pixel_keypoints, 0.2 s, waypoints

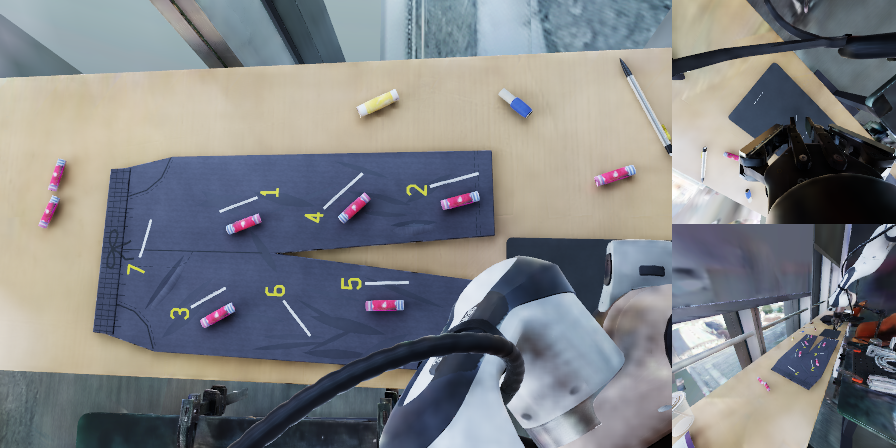R 311 128 743, 18 14 97, -74 67 4, 20. Camera 850, -17 -17 -97

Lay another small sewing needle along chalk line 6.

R788661526774642522748681520
